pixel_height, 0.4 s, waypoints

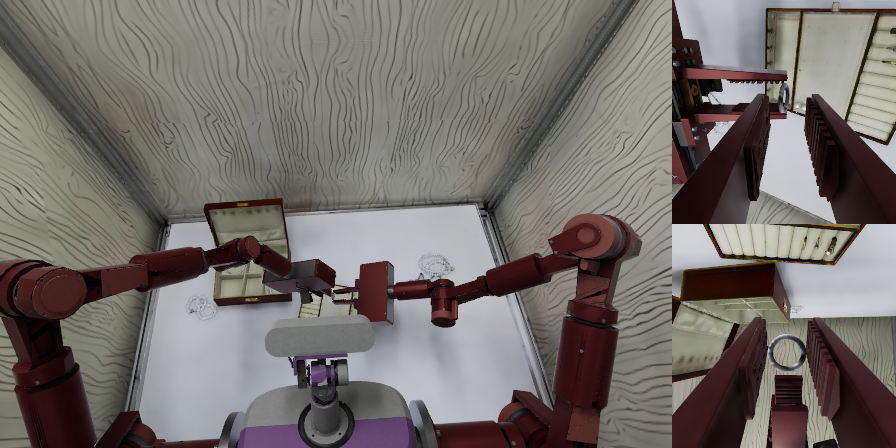R -1 997 319, -86 50 8, -9 1 -100, 21. L -40 956 320, 50 87 -4, -86 50 8, 19. Camera 1142, -1 87 49, 100 1 0

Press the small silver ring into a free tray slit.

R339298144500500500496 L328293172499500500501
